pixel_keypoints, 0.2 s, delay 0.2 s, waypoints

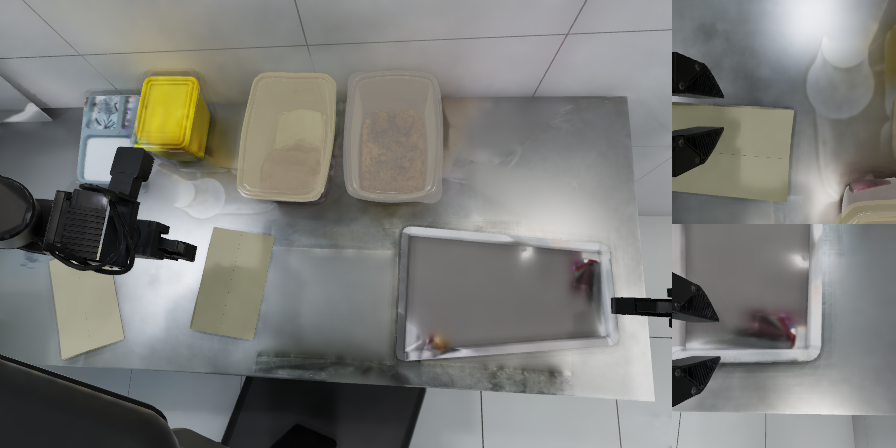R 479 136 733, -14 16 98, 99 8 13, 31. L -280 54 814, 18 23 96, 98 8 -20, 26. Camera 870, -12 -25 -96

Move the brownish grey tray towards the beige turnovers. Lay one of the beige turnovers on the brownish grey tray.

R855622501778618501804621500 L323548511366568512347564509
